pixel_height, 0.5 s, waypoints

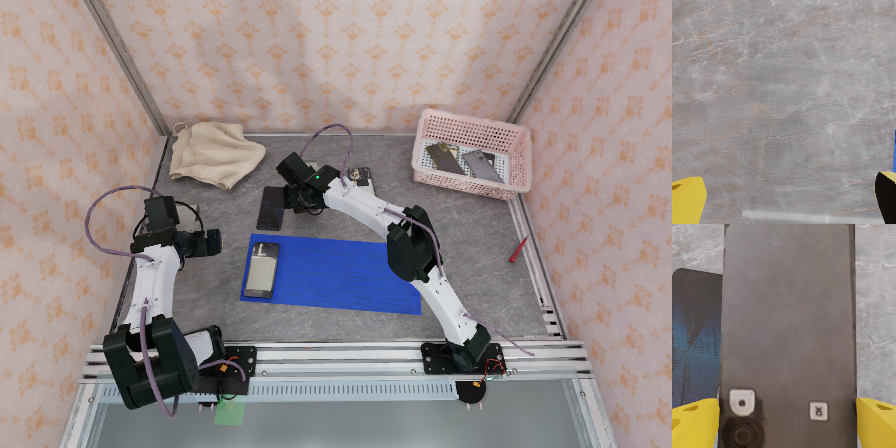R -74 863 587, -16 86 49, 98 11 14, 69. L -345 836 431, -4 87 48, 100 0 10, 86. Camera 945, 1 86 50, 100 -2 0

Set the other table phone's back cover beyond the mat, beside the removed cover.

R304209046502522497486 L196243108500499500499
